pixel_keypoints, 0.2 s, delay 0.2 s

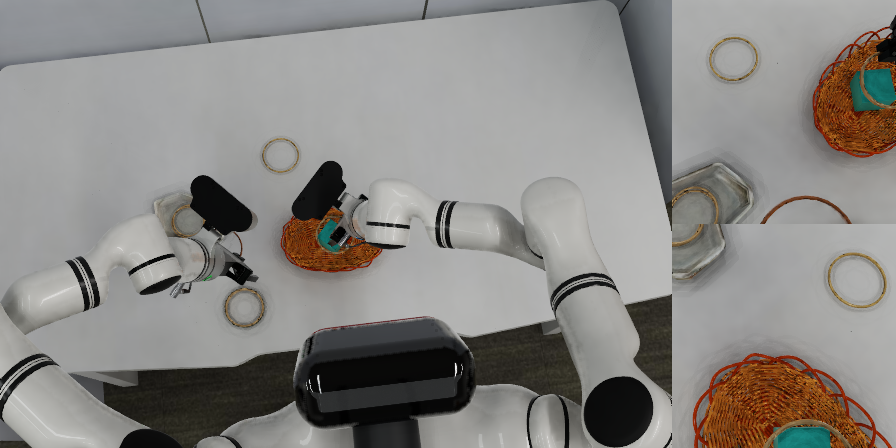R 17 -6 1340, -15 0 99, 59 -80 9, 4. L -155 57 1234, 18 5 98, 79 59 -17, 3. Camera 1366, 0 -27 -96

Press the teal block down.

R520495504504501504511488504 L375554500405560500396549500
